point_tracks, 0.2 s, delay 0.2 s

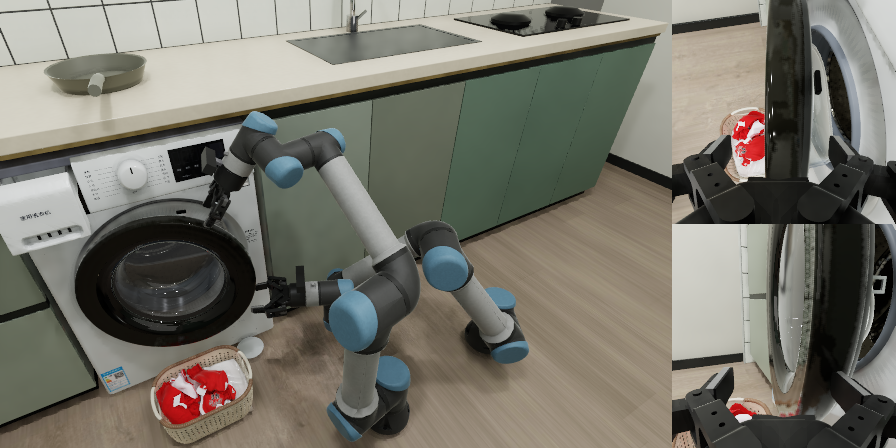R -248 224 1255, -99 6 -9, -10 -59 80, 85. L -337 -24 1089, -56 74 37, -27 -58 77, 85. Camera 1295, 0 -81 -59
0: (293.9, 295.1, 1.265)
1: (253.1, 311.2, 1.213)
2: (255.0, 285.8, 1.297)
10: (229.0, 178.9, 1.045)
11: (206.9, 203.7, 1.129)
12: (208.2, 226.4, 1.048)

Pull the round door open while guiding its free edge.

0: (294.2, 294.6, 1.265)
1: (253.4, 310.4, 1.213)
2: (255.3, 285.1, 1.297)
10: (228.3, 180.5, 1.054)
11: (207.0, 206.0, 1.137)
12: (208.0, 227.8, 1.055)
